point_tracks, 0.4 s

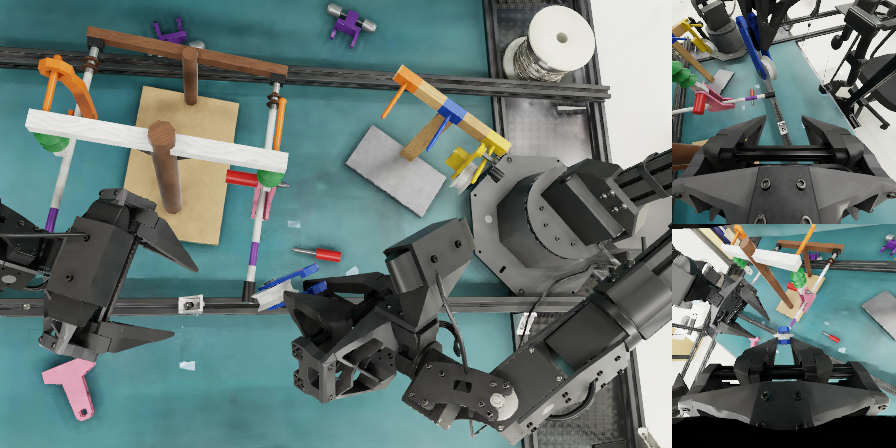R -28 65 553, -73 -33 60, 69 -33 65, 20. L -161 72 585, 66 37 66, -29 93 -24, 62. Camera 758, 22 -22 -95
0: (409.6, 353.8, 0.481)
1: (290.5, 302.8, 0.540)
2: (321.4, 285.5, 0.566)
10: (54.3, 256.7, 0.506)
11: (157.5, 338.1, 0.575)
12: (186.7, 258.6, 0.594)

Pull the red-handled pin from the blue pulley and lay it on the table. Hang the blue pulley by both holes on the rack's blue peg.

0: (411.7, 329.4, 0.487)
1: (319.5, 266.1, 0.567)
2: (342.9, 261.9, 0.582)
10: (75.3, 273.8, 0.516)
11: (160.5, 339.4, 0.608)
12: (192.8, 262.1, 0.617)
